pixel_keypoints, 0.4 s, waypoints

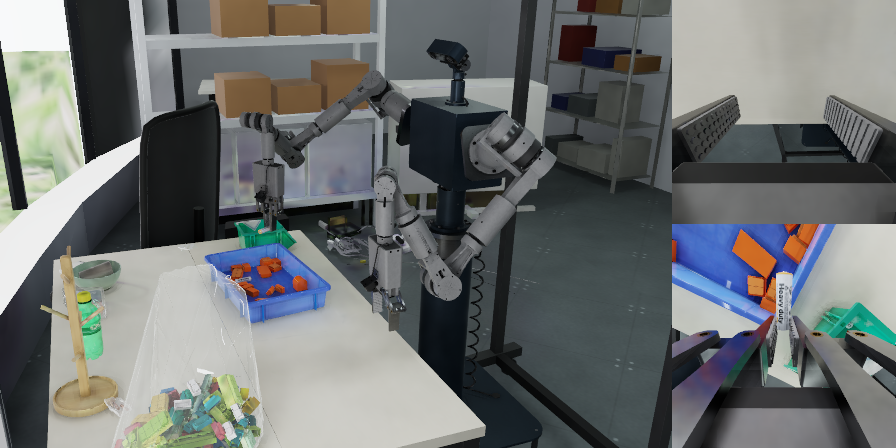R -204 4 2067, 0 94 34, -81 -20 55, 13. L 113 223 1529, 3 94 35, -35 -32 88, 81. Camera 837, 0 -94 -34

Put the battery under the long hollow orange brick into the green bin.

R431435542435487546429488537
